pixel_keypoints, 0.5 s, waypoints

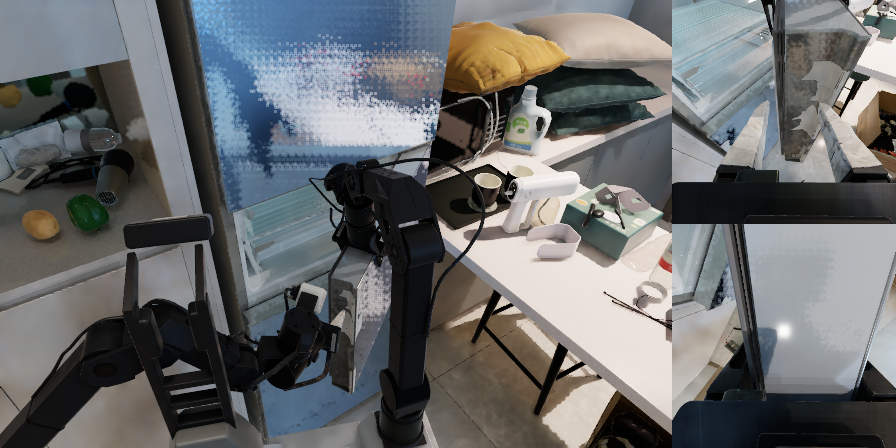R 57 71 1022, 8 59 80, 91 28 -30, 71. L -16 167 916, 37 -36 86, 92 25 -29, 51. Camera 709, 0 -77 -63

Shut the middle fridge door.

R495487527485527525516547523 L449657538495618531466602532
